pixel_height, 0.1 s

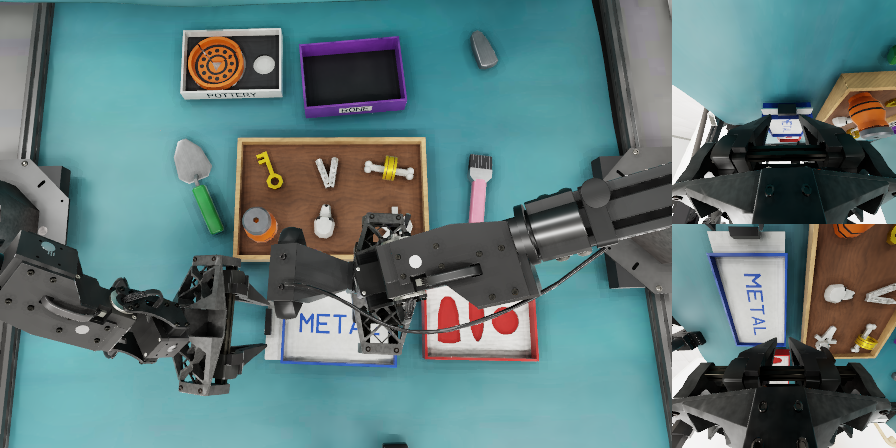R 47 600 39, -4 100 -2, 4 2 100, 19. L -103 613 -6, 49 87 -3, 5 1 100, 47. Camera 673, 0 98 20, 100 0 0

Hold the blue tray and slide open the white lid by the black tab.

R378287053501501496499 L259322054500499500501
